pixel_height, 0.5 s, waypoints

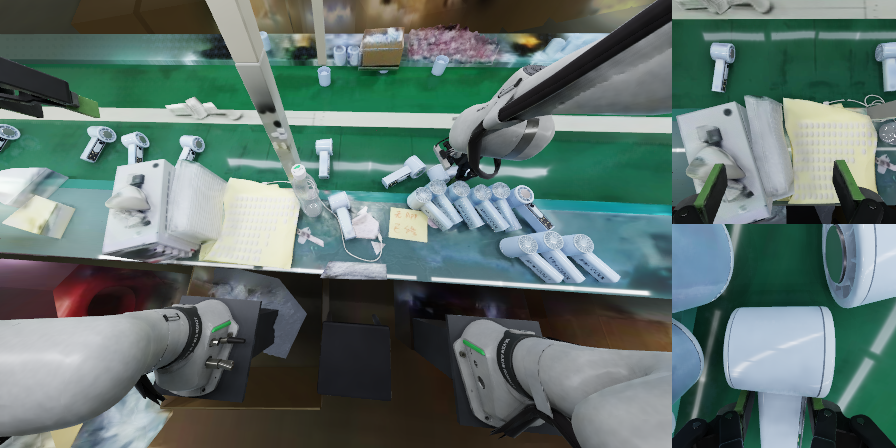R 391 601 409, -1 100 0, -30 0 95, 50. L -426 208 273, 2 88 48, 100 0 -4, 91. Camera 597, -3 94 35, 100 3 0

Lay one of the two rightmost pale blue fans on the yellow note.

R449175000500502499499
